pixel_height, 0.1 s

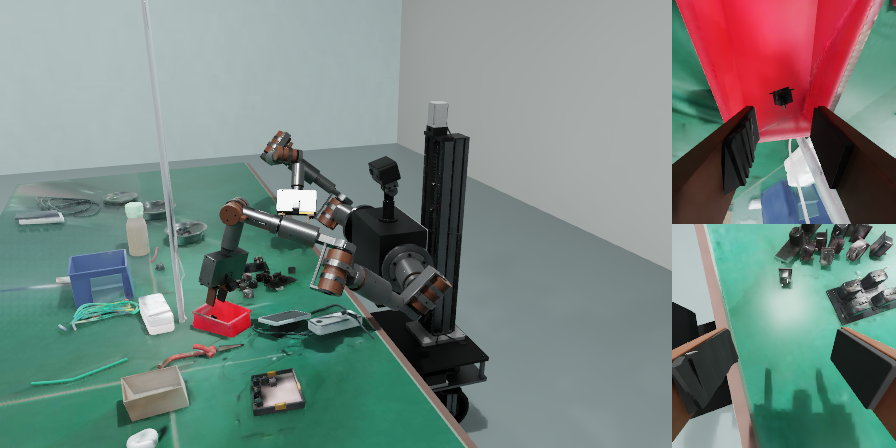R -146 757 2016, -2 81 -59, -100 -2 1, 72. L -344 783 1519, -28 96 -5, -48 -18 -86, 38. Base. Camera 864, 0 34 94, 100 0 0

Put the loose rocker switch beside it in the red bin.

R296229107500500500499 L216298081499503499499 B500500500
